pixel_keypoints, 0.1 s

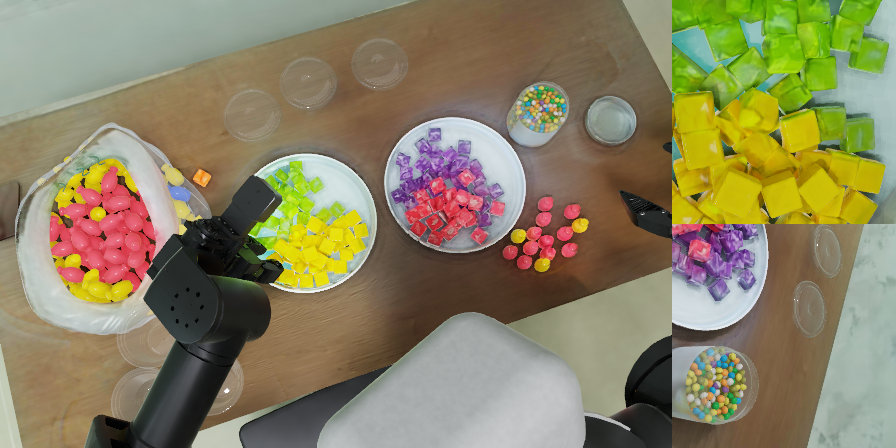R 416 -78 945, -58 -43 69, 72 -67 18, 92. L -107 54 1080, 33 4 94, 70 66 -27, 26. Camera 1105, 0 -23 -97

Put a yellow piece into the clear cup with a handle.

L402552514445564513428538512
